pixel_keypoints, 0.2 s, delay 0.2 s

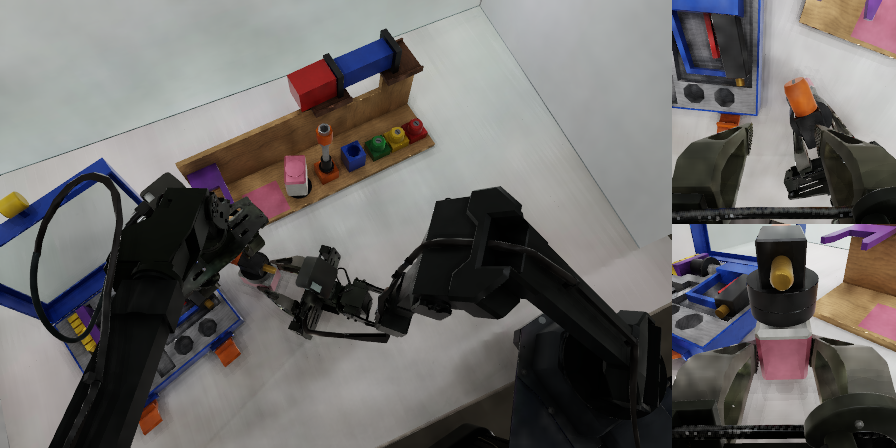R -114 91 733, -90 -21 38, 35 -86 37, 38. L -156 64 638, -2 37 93, 69 -66 28, 55. Camera 763, -1 -35 -94

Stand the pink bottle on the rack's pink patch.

R493604477431569497437554477 L364519497407537497361583499
